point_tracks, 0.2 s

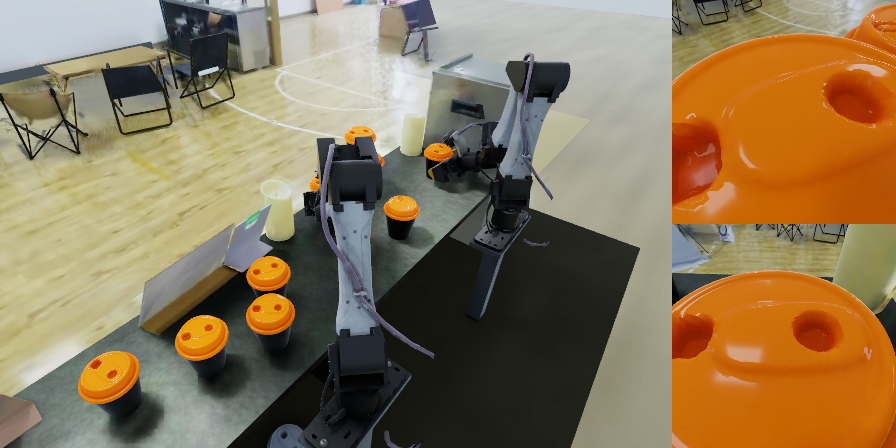R 323 -184 1266, -72 1 70, 60 -50 62, 93. L -25 -65 1098, -13 -18 97, 99 -9 12, 72. Camera 663, 0 -79 -61
0: (475.8, 160.7, 1.182)
1: (430.9, 172.8, 1.231)
2: (446.9, 157.9, 1.301)
10: (332.2, 206.1, 0.981)
11: (343.3, 198.5, 1.104)
12: (309.8, 201.3, 1.093)

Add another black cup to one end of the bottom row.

0: (474.7, 162.3, 1.184)
1: (430.0, 174.7, 1.233)
2: (446.2, 160.4, 1.305)
10: (332.7, 209.3, 0.987)
11: (343.8, 202.1, 1.109)
12: (310.9, 204.7, 1.099)
